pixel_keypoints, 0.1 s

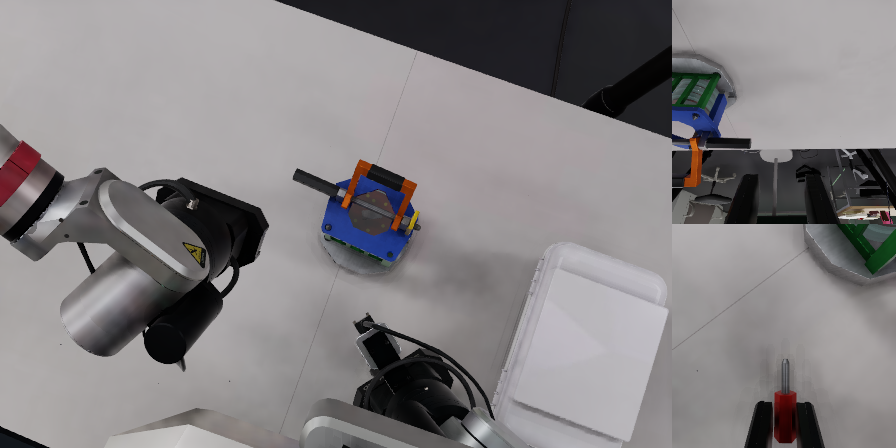R 68 192 1013, -25 -23 94, 85 -52 10, 15. L -122 -20 883, 18 -28 94, -93 -35 7, 30. Camera 1067, 0 -16 -99

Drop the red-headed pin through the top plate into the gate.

R591770464547716468561704468 L354521500370461500415486500
